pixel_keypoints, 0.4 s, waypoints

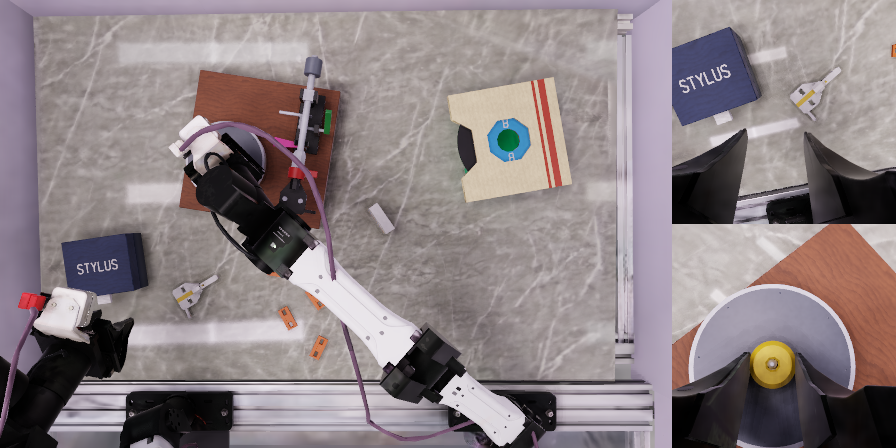R -196 -112 767, -54 -65 54, 76 -65 -2, 36. L -337 143 666, 14 -62 77, 98 20 -2, 46. Camera 856, -1 0 -100

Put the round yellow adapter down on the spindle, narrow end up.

R417468502372422500402383500 L229751502297648501257636501
